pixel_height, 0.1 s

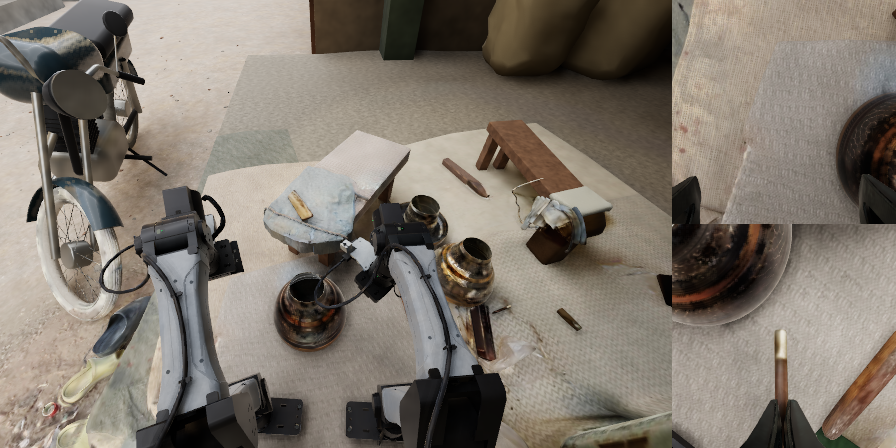R 85 606 349, -15 97 19, 72 -2 69, 5. L -260 537 352, -18 91 38, 93 3 36, 79. Camera 802, 0 74 67, 100 -1 0

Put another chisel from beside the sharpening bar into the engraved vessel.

R358283207496497495495 L214270266500500500501
